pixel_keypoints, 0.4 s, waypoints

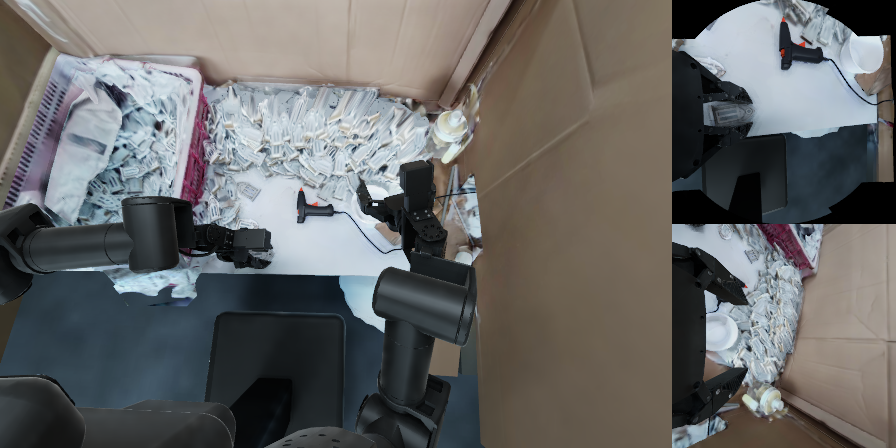R 117 -107 640, -16 -62 77, 98 -20 4, 108. L -194 86 791, 37 26 89, -4 96 -27, 37. Camera 802, 0 -26 -97

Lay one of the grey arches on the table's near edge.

R570474500523437500580421500 L403532506431565502433524508
